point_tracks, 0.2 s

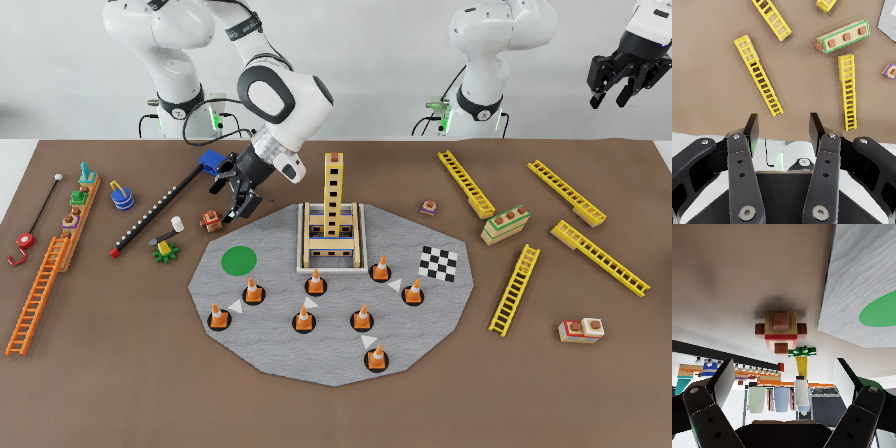R -258 -37 1046, -68 65 34, 42 73 -53, 87. L 511 -231 900, -3 59 81, -99 6 -9, 50. Camera 890, 3 -59 -81
0: (251.8, 169.5, 1.004)
1: (210.6, 190.2, 1.074)
2: (225.0, 225.1, 1.017)
10: (643.8, 44.4, 0.803)
11: (590.7, 101.9, 0.897)
12: (626.0, 100.5, 0.903)

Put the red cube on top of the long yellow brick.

0: (245.7, 180.0, 1.023)
1: (206.9, 199.6, 1.096)
2: (220.5, 234.7, 1.039)
10: (643.8, 44.3, 0.803)
11: (590.8, 101.9, 0.897)
12: (625.9, 100.4, 0.903)
